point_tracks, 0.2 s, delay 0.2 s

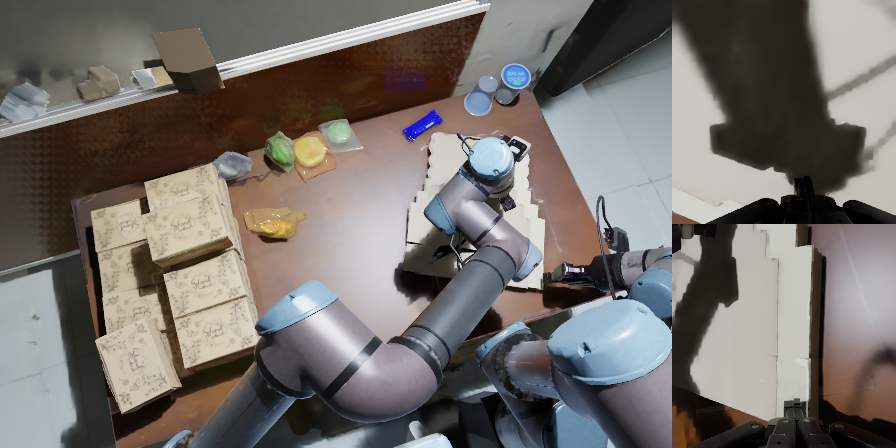R 479 122 1109, -57 17 80, 81 27 52, 0. L 387 -78 1166, 37 13 92, -38 -88 28, 0. Camera 1146, 0 -30 -95
0: (602.5, 273.5, 1.013)
1: (546.2, 277.5, 1.104)
2: (551.4, 279.4, 1.115)
10: (496.2, 180.4, 1.056)
11: (497.6, 187.5, 1.169)
12: (501.6, 194.8, 1.164)

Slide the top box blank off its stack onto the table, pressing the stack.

0: (598.5, 273.7, 1.018)
1: (542.7, 277.7, 1.109)
2: (547.9, 279.6, 1.120)
10: (509.6, 178.9, 1.059)
11: (509.7, 186.2, 1.172)
12: (513.7, 193.5, 1.166)
